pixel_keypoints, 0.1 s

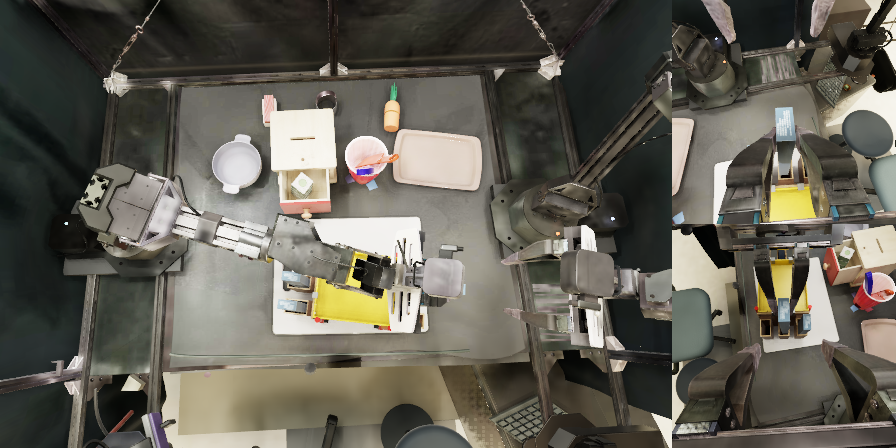R 257 91 563, -70 11 70, 9 -96 25, 64. L 181 105 626, 81 23 54, -11 96 -25, 14. Camera 925, 0 -25 -97

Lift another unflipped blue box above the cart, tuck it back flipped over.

R771593500674638499673548501 L544571446601603451602577448
